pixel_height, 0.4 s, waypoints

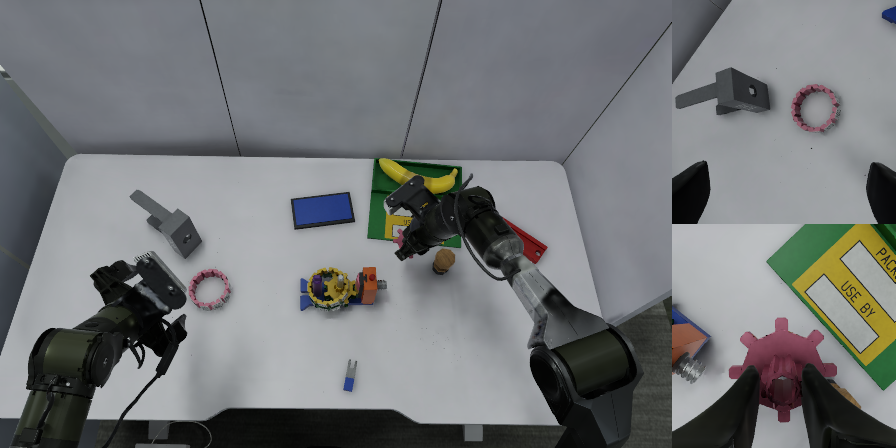R 162 812 393, -17 96 24, 74 -3 67, 23. L -251 689 233, 4 81 58, 64 42 -64, 89. Camera 952, 2 89 46, 100 -2 0

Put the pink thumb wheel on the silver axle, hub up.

R345268143493447498477 L157297264500500500501
